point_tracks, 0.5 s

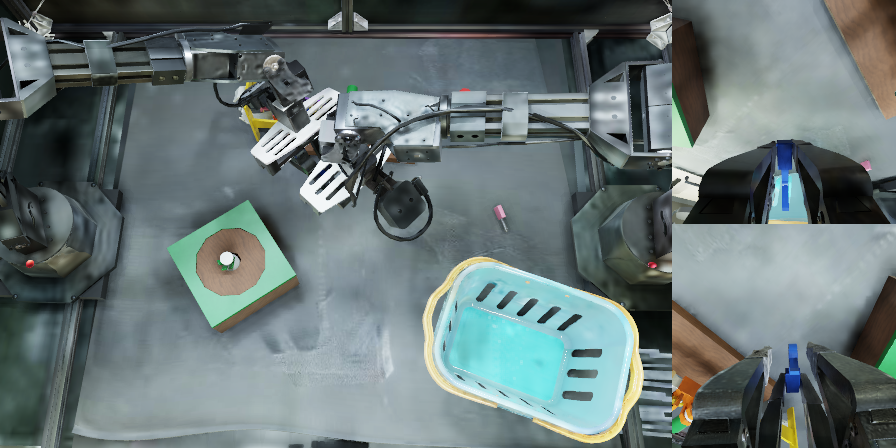R 17 -49 793, 2 32 95, -71 67 -21, 25. L -18 -73 816, 29 57 77, 71 -66 23, 11. Camera 862, -2 -32 -95
0: (347.4, 155.2, 0.679)
1: (358.4, 180.6, 0.798)
2: (336.7, 200.9, 0.789)
10: (297.2, 118.9, 0.724)
11: (331.4, 169.5, 0.819)
12: (317.0, 182.5, 0.812)

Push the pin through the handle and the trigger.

0: (382.7, 138.5, 0.651)
1: (392.6, 171.7, 0.767)
2: (369.5, 192.0, 0.758)
10: (294.5, 109.9, 0.707)
11: (333.0, 157.8, 0.804)
12: (323.2, 166.8, 0.802)
